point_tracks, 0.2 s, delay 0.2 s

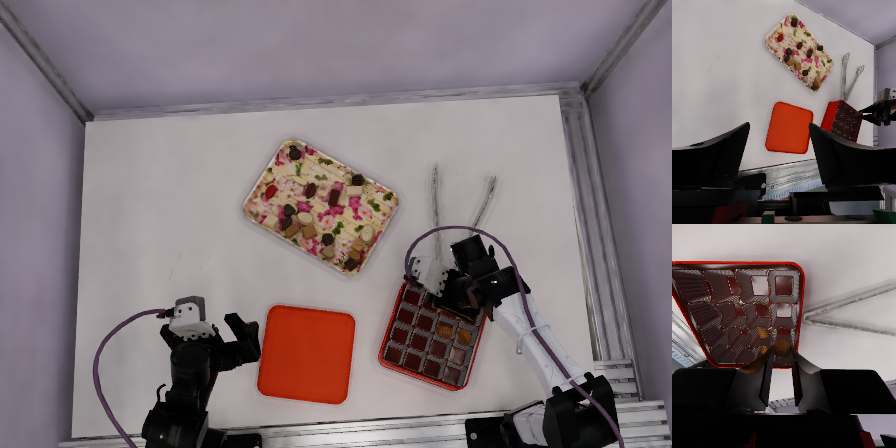R 236 160 1375, -34 17 92, 32 -90 29, 27. L -192 189 1227, 14 -62 78, 93 -19 -31, 96. Camera 1455, 0 -29 -96
0: (485.9, 299.1, 1.264)
1: (450.2, 314.3, 1.368)
2: (456.6, 292.7, 1.382)
10: (210.4, 382.9, 1.134)
11: (257.9, 325.0, 1.209)
12: (201.0, 334.1, 1.245)

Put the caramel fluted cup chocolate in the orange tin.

0: (481.7, 296.2, 1.288)
1: (451.6, 310.5, 1.395)
2: (454.8, 299.0, 1.404)
10: (214.5, 345.7, 1.164)
11: (249.1, 299.6, 1.254)
12: (223.4, 300.7, 1.268)
